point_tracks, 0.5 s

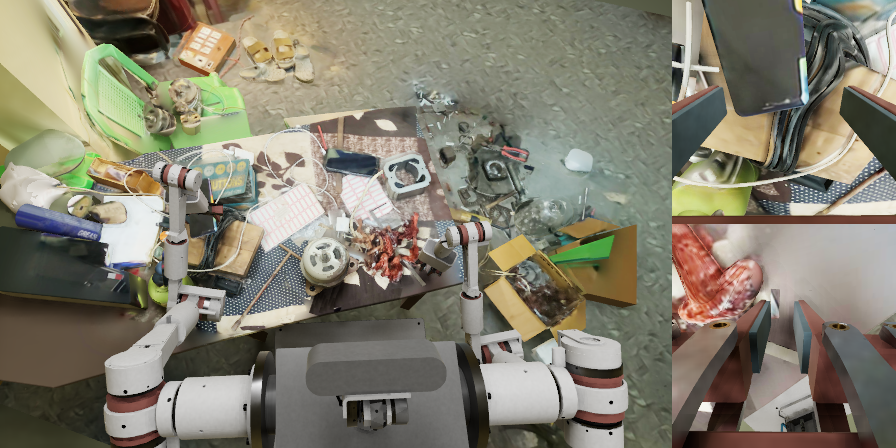R 269 135 1248, 1 34 94, 86 48 -18, 17. L -382 -12 1210, -1 32 95, 100 -7 3, 78. Camera 1239, -1 -34 -94
0: (434.7, 258.9, 1.135)
1: (420.6, 266.2, 1.252)
2: (431.9, 272.5, 1.245)
10: (190.6, 205.0, 1.096)
11: (220.9, 218.8, 1.211)
12: (186.6, 221.0, 1.208)

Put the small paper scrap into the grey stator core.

0: (436.5, 259.5, 1.135)
1: (423.4, 267.4, 1.250)
2: (432.6, 272.5, 1.245)
10: (190.6, 205.0, 1.096)
11: (220.9, 218.9, 1.211)
12: (186.6, 221.1, 1.208)
